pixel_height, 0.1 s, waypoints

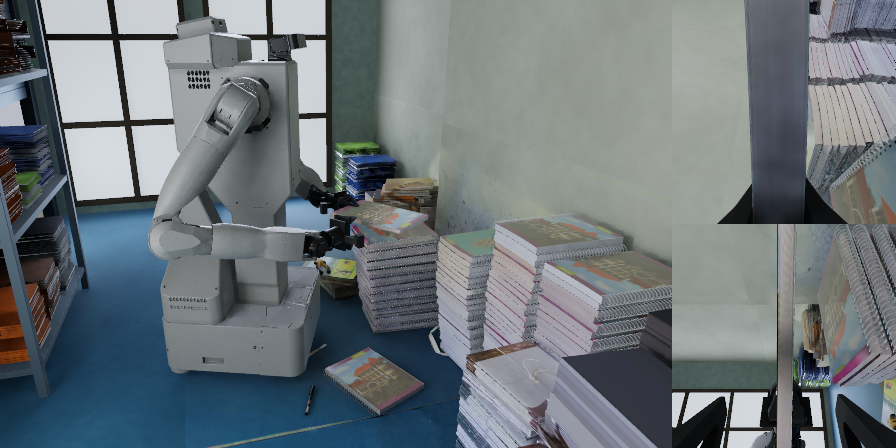R 59 611 1637, 61 0 79, 0 100 0, 67. L 77 617 1866, 68 -2 -73, 0 100 -2, 19. Camera 1159, 0 34 94, 100 0 0

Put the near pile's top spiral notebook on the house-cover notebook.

R353228548500500499501 L357205554498499496481
